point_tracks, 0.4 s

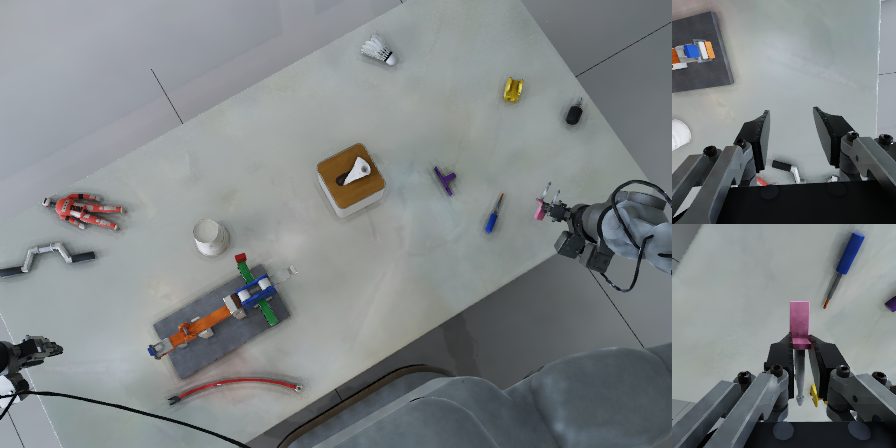R 436 -32 1310, -16 -18 97, -94 -27 -21, 16. L -517 235 1147, 16 15 98, -89 45 8, 36. Camera 1365, 0 -24 -97
0: (578.9, 218.2, 1.193)
1: (555.3, 210.6, 1.313)
2: (540.1, 205.9, 1.306)
10: (4.7, 357.9, 1.030)
11: (36.1, 360.9, 1.149)
12: (62.5, 347.5, 1.145)

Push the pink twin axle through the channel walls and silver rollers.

0: (564.4, 220.7, 1.180)
1: (530.3, 211.7, 1.296)
2: (522.3, 209.4, 1.289)
10: (15.8, 354.9, 1.028)
11: (46.8, 360.5, 1.146)
12: (70.9, 343.4, 1.144)
